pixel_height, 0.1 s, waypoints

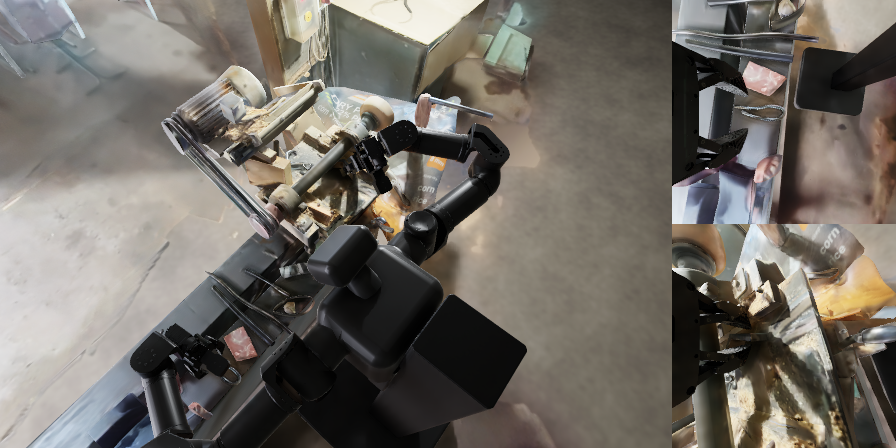R 48 1164 888, -26 88 40, -84 0 -54, 30. L -390 1349 265, 8 100 -4, -53 1 -85, 61. Camera 1467, 0 87 50, 100 0 0

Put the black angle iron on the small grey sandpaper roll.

R350170302500500500470 L213363118499500500501
